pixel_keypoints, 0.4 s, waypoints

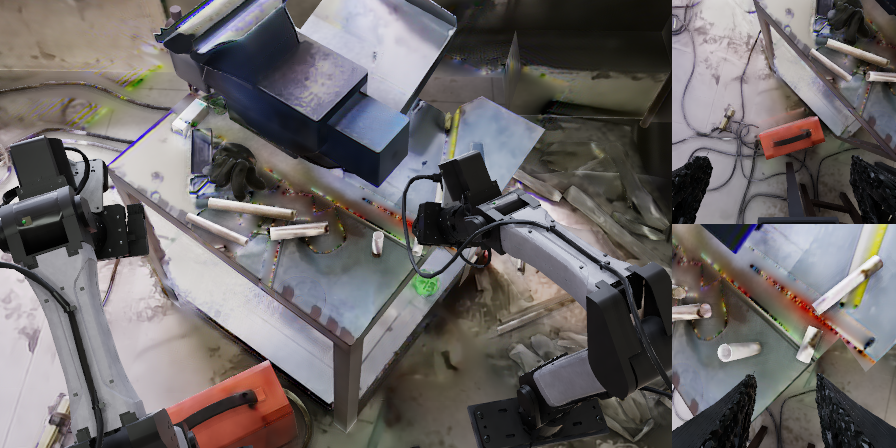R 156 9 1167, -33 8 94, 94 8 32, 43. L -316 21 933, -8 8 99, 99 -14 9, 94. Camera 1106, 0 -52 -85

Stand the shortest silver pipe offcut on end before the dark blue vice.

R626462516579502512617517503 L242514500312514500223532500
